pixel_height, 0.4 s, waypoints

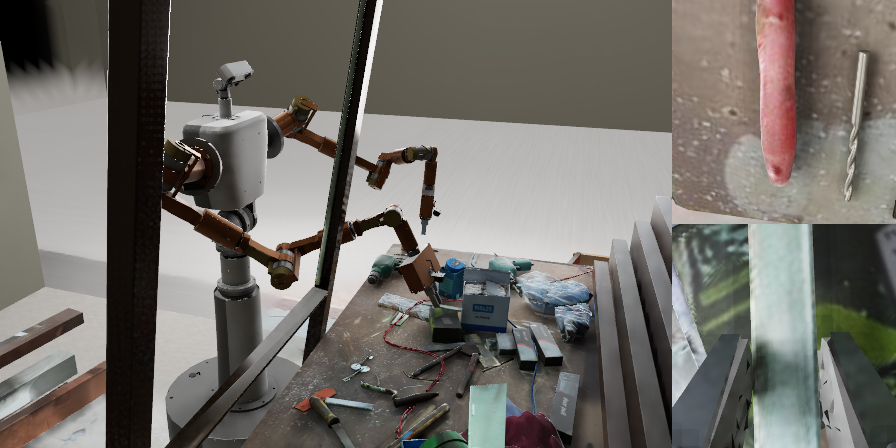R 286 797 1541, 43 88 -20, -43 1 -90, 15. L 323 776 2081, -6 100 1, -17 0 -99, 59. Camera 875, 0 34 94, 100 0 0

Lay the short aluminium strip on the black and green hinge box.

R436305067499500501518 L424228100500500500501
